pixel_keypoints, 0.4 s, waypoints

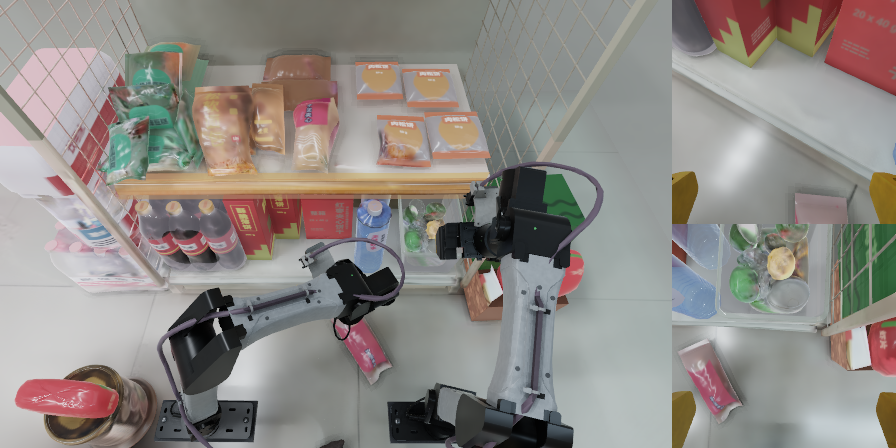R 261 37 724, 0 9 100, 100 -2 0, 93. L -42 125 852, -38 -16 91, 86 -43 28, 89. Camera 1048, -1 -55 -83

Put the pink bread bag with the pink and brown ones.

R662524500604530500665527500 L544679602542638593502670594
